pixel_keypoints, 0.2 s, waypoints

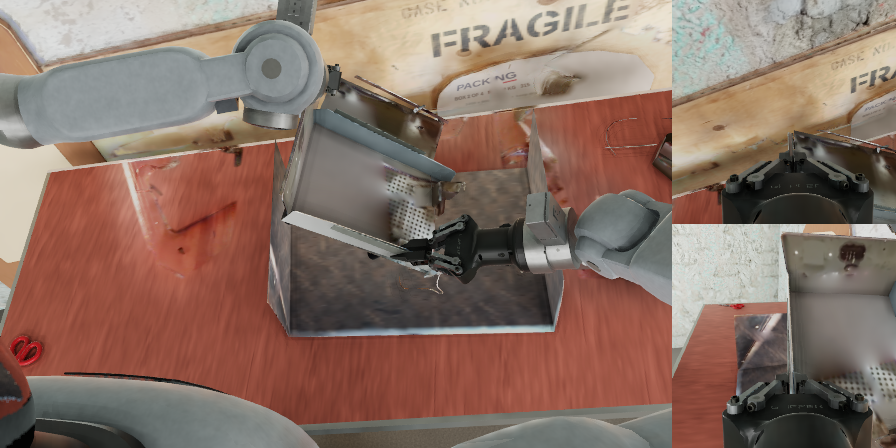R 87 42 828, -83 9 55, 20 -87 44, 7. L -27 -223 874, 12 -23 97, 98 17 -8, 3. Camera 857, -18 -52 -84

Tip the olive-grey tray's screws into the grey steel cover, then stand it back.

R631523481550543485552523482 L449274497470278498459275497
